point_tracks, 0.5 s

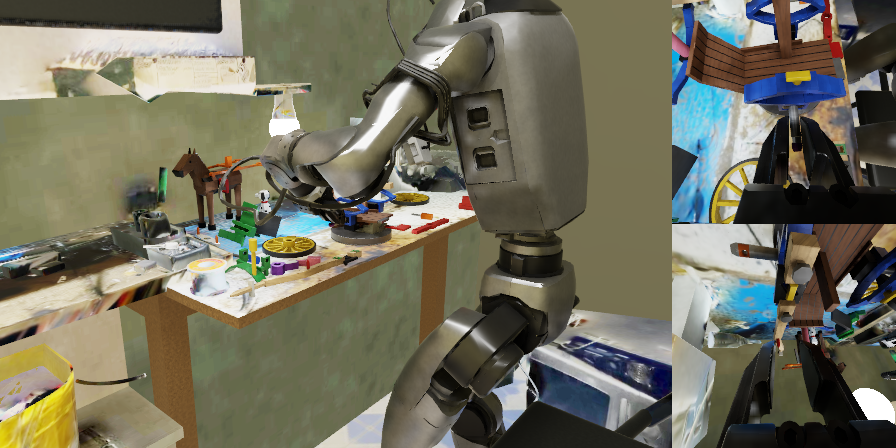R 48 -111 989, -56 71 43, -45 17 -87, 21. L 2 -8 903, 47 52 71, 75 18 -63, 10. Camera 302, 0 -96 -29
0: (403.2, 109.9, 0.938)
1: (367.2, 162.0, 1.007)
2: (357.8, 163.7, 0.971)
10: (299.5, 177.4, 0.818)
11: (344.5, 220.9, 0.894)
12: (330.6, 217.7, 0.913)

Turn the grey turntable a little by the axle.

0: (403.3, 110.0, 0.938)
1: (367.2, 162.0, 1.008)
2: (357.7, 163.7, 0.971)
10: (290.4, 176.5, 0.828)
11: (337.9, 221.4, 0.897)
12: (325.6, 217.8, 0.918)
